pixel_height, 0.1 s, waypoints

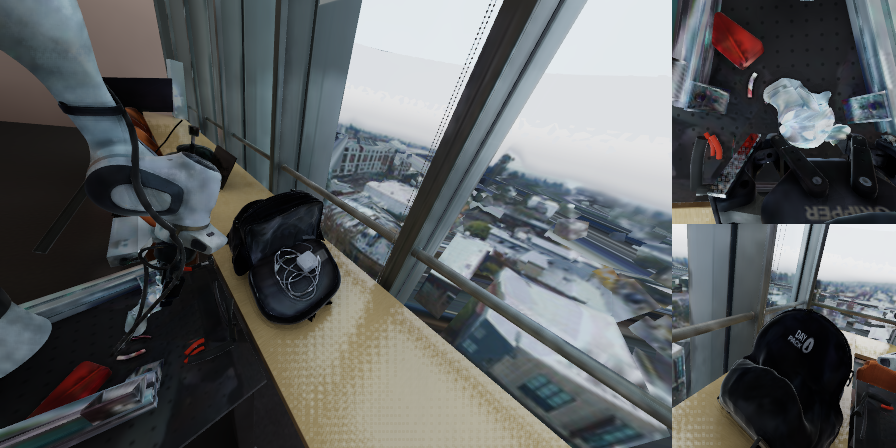R -332 459 316, -25 94 -21, -64 0 77, 63. Camera 522, 11 49 87, 98 -21 0

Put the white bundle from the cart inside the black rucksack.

R175282108502501499464
